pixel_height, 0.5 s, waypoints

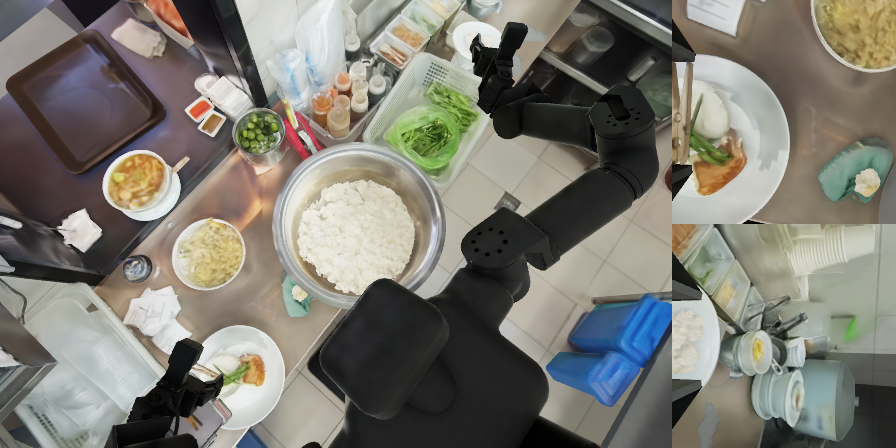R 421 800 725, 16 27 95, 99 0 -16, 60. L -303 862 -128, 10 96 25, 92 1 -39, 75. Camera 1059, 0 97 25, 100 0 0

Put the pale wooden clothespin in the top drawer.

R490041259500500500499 L190410187501536498493
